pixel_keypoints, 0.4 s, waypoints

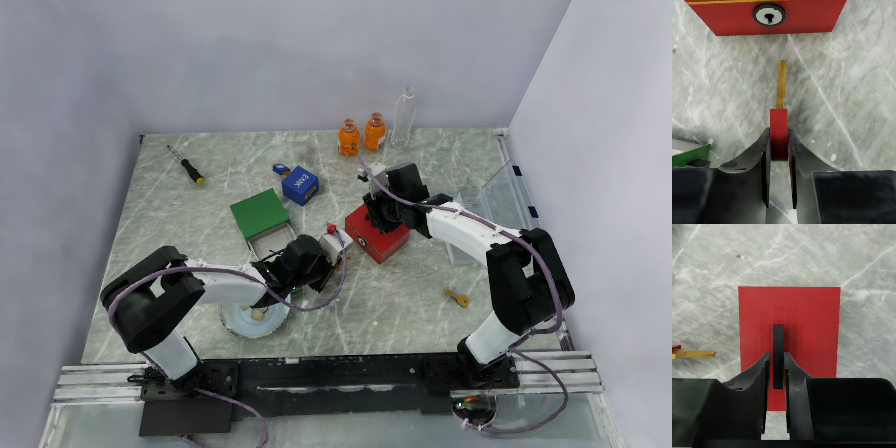R 100 -10 1006, -44 -5 90, 75 -58 33, 10. L -13 111 994, 58 -15 80, 67 65 -36, 14. Camera 952, 0 -52 -85

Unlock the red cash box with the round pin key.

R568499502538500504543494501 L466576511500560512494552507
